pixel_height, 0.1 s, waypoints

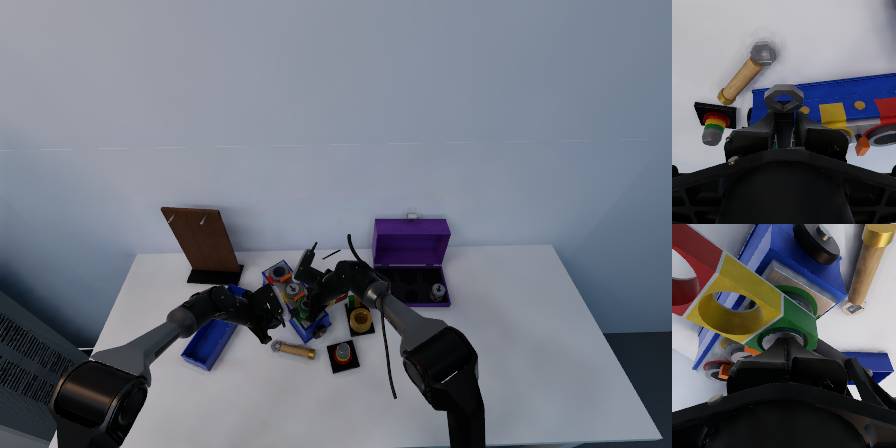R -74 796 443, -50 85 16, -31 0 -95, 0. L -159 814 400, 44 87 24, -47 0 88, 18. Camera 916, 0 74 67, 100 0 0

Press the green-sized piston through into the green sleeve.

R311317073489498494500 L273321102500500499482
